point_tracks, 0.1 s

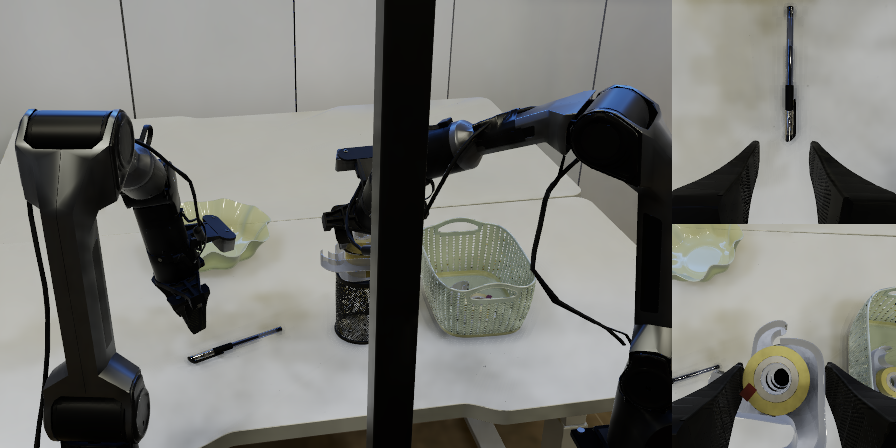R 43 15 1194, -16 40 90, 97 -10 22, 61. L -204 128 1176, 14 82 55, 52 41 -75, 39. Camera 737, 0 -89 -47
0: (383.6, 198.9, 1.086)
1: (338.6, 237.9, 1.185)
2: (393.1, 231.8, 1.203)
10: (169.0, 246.0, 1.110)
11: (198.9, 325.6, 1.154)
12: (182.8, 304.9, 1.198)

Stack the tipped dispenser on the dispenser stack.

0: (383.6, 198.7, 1.086)
1: (341.4, 237.1, 1.187)
2: (390.6, 231.8, 1.202)
10: (169.0, 245.9, 1.110)
11: (198.7, 325.3, 1.154)
12: (183.0, 305.0, 1.198)
